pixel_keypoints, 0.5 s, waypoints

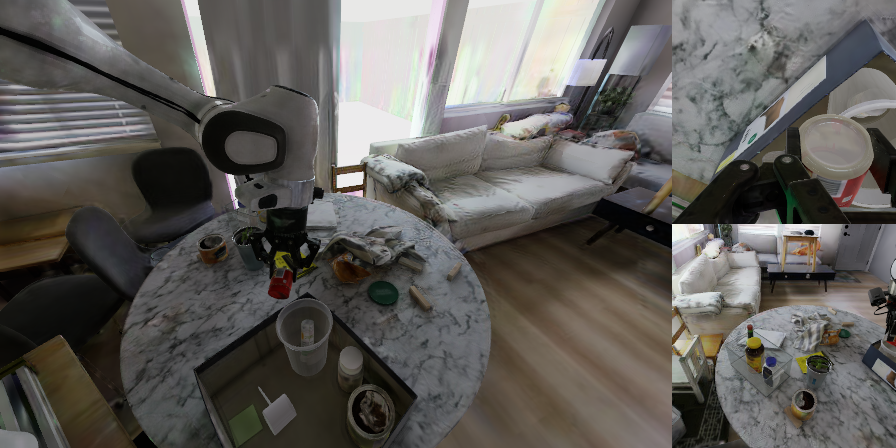R -110 106 544, -14 89 44, 99 15 0, 44. Camera 606, 0 -82 -57

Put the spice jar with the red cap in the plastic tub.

R463547373462616421474616419
